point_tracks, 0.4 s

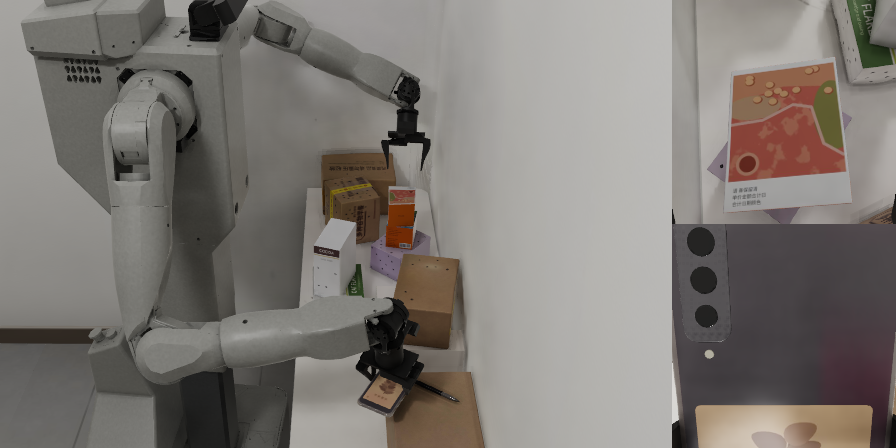R 114 334 1686, 7 71 70, 87 30 -39, 79. L 190 -162 2227, -7 99 -10, -99 -6 9, 89. Camera 1421, 0 -83 -56
0: (388.9, 348.3, 1.602)
1: (369.5, 374.2, 1.705)
2: (411.8, 391.9, 1.666)
10: (407.1, 123.5, 2.240)
11: (385.0, 164.8, 2.232)
12: (424.3, 166.8, 2.222)

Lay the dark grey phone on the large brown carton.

0: (410.2, 363.2, 1.559)
1: (390.6, 390.5, 1.660)
2: (431.8, 407.3, 1.623)
10: (407.1, 123.5, 2.240)
11: (384.8, 164.9, 2.232)
12: (424.5, 166.9, 2.222)
